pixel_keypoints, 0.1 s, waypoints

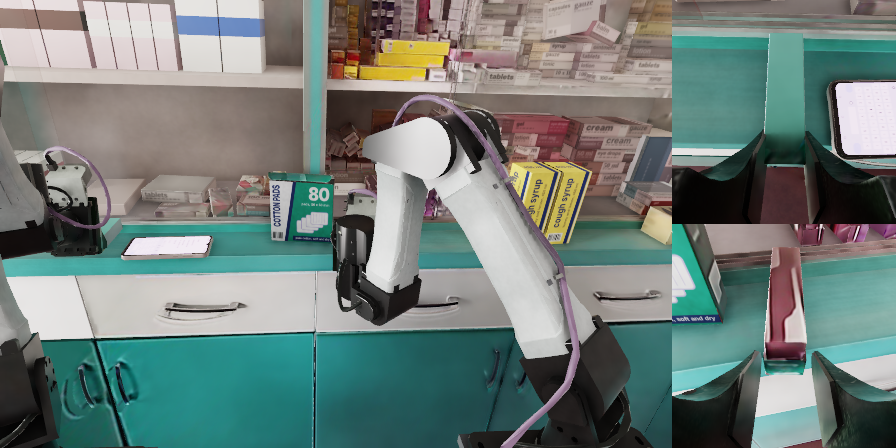R 47 52 808, 10 -39 91, 99 6 -9, 41. L -463 34 768, -9 -8 99, 100 -1 9, 27. Camera 406, 3 -90 -44

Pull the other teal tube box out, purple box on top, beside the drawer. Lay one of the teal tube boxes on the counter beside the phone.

R520572493510524493537527493 L228546516275530513253531513
